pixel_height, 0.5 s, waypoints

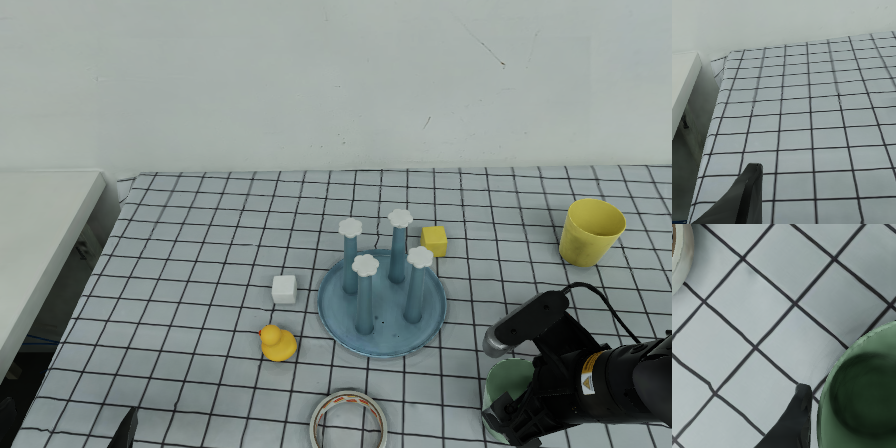R 178 515 220, -23 92 32, 82 1 57, 77. L -250 408 159, 2 31 95, 99 11 -6, 100. Camera 586, -3 73 68, 100 4 0

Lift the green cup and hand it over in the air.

R523395072500500500489
